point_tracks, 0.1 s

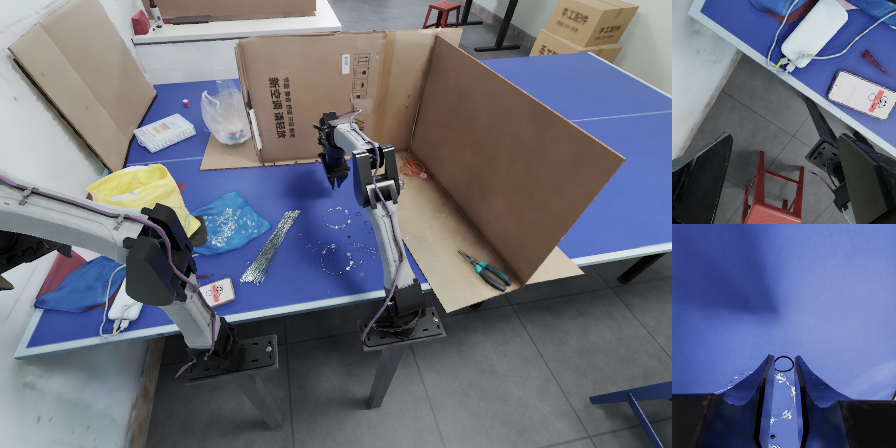R -4 -139 1102, -11 38 92, 95 -24 21, 16. L -526 74 555, -38 27 88, 71 -53 47, 87. Camera 793, 0 -67 -75
0: (338.9, 164.8, 0.992)
1: (330.0, 185.1, 1.098)
2: (339.9, 182.8, 1.106)
10: (-3.3, 253.5, 0.449)
11: (69.1, 248.9, 0.580)
12: (-1.3, 285.2, 0.530)

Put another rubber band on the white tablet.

0: (338.5, 164.7, 0.993)
1: (330.1, 184.8, 1.100)
2: (338.7, 182.8, 1.107)
10: (-3.2, 253.4, 0.449)
11: (69.2, 248.8, 0.580)
12: (-1.3, 285.1, 0.530)
